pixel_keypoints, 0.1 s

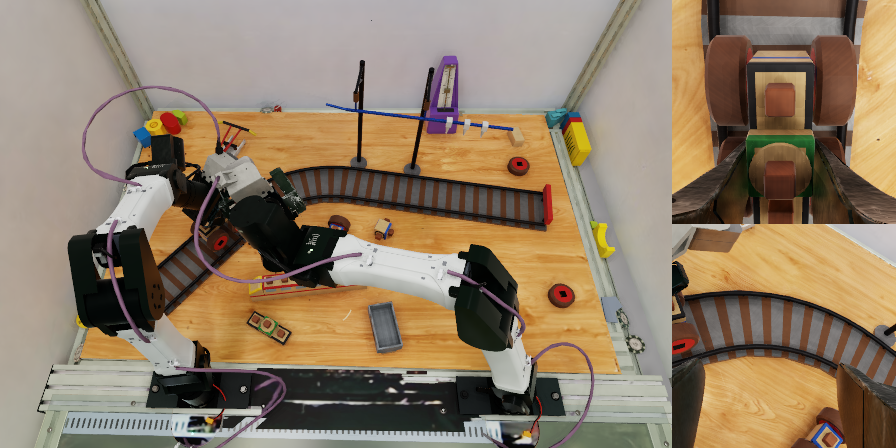R -132 -53 857, -32 -66 68, 87 -48 -6, 71. L -268 -20 1031, 37 8 92, 76 55 -35, 31. Camera 953, -2 -51 -86

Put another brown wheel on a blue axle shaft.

R445523500408476500452439500 L347481507389496509378483504
